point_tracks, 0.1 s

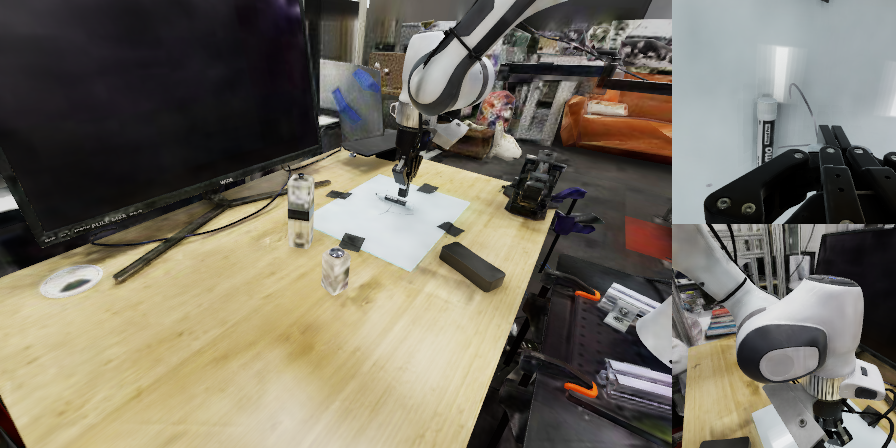R 169 -80 825, -5 85 52, -56 41 -72, 4. Camera 416, 5 -85 -52
0: (411.6, 144.7, 0.763)
1: (405.6, 190.1, 0.834)
2: (401.6, 193.4, 0.816)

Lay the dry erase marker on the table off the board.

0: (407.9, 136.8, 0.784)
1: (405.5, 179.4, 0.870)
2: (395.0, 187.5, 0.823)
